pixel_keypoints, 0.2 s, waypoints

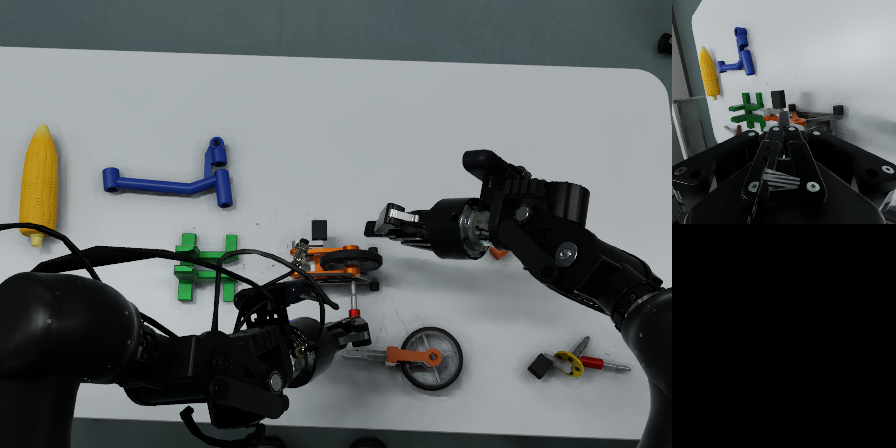R 51 7 983, -72 1 69, 65 33 68, 0. L 20 137 981, 46 -9 88, 86 -17 -47, 14. Camera 1044, 0 -30 -95

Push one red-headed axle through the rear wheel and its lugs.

R606509517529507514538513514 L469681502520648505507651498
